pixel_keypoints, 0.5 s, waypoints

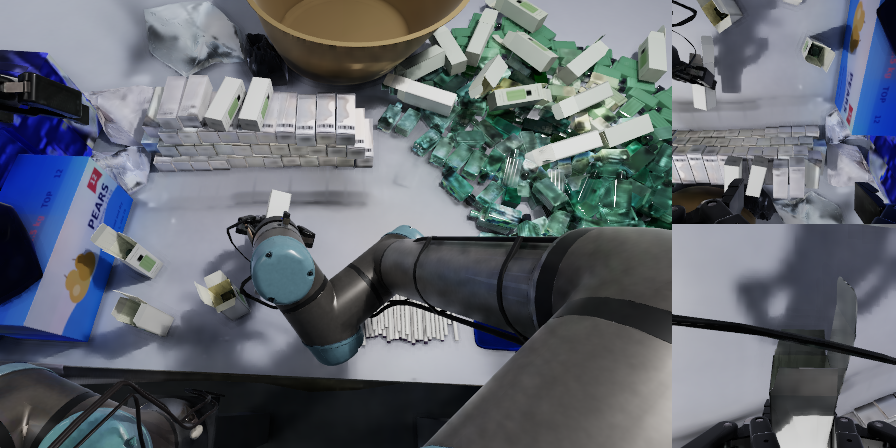R -120 -1 759, -19 -19 96, -95 -22 -23, 40. L -342 -130 461, 4 -2 100, -100 -4 4, 88. Camera 756, -2 -43 -90

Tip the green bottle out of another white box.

R466554525475499499447505511
